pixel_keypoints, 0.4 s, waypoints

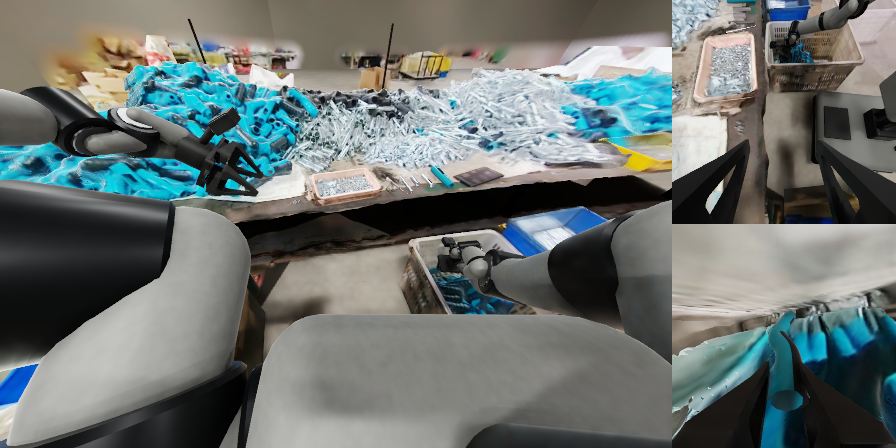R 470 193 834, 2 42 91, 100 4 -4, 29. L -179 -92 416, 76 38 52, 11 71 -70, 67. Base. Camera 977, 0 -70 -72

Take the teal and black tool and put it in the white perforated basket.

R620554498603564497607565499 L357390498416454504423423493 B500500500
